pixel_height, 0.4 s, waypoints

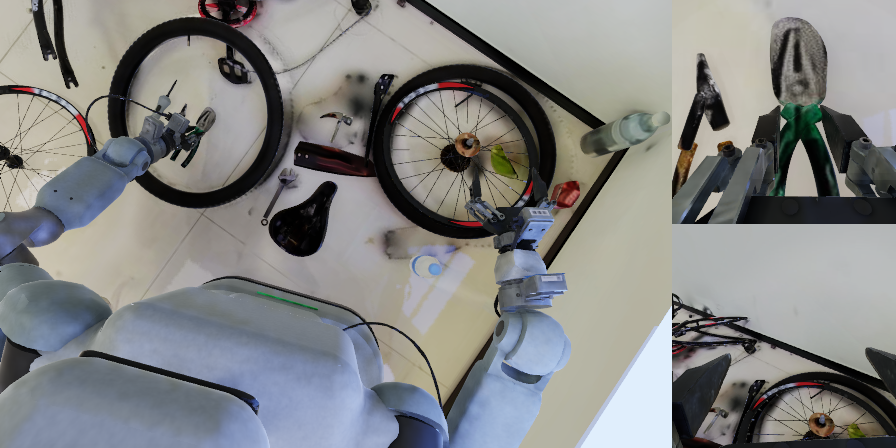R 301 682 133, 1 28 96, 100 0 -1, 101. L -417 1188 345, 30 83 46, 84 0 -54, 31. Camera 1204, 1 100 5, 100 -1 0

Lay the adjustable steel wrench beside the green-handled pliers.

L199130016500500500515
